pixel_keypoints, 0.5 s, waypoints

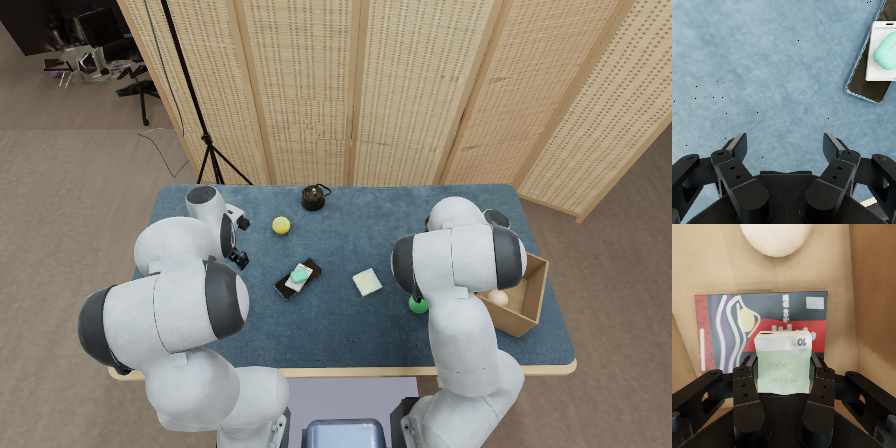R 414 170 1268, -1 56 83, -65 63 -43, 47. L -323 114 1175, -2 56 83, 88 40 -25, 78. Camera 1189, 2 -56 -83

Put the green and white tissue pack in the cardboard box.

R635550500631562504617591496 L386524500409566499382544501
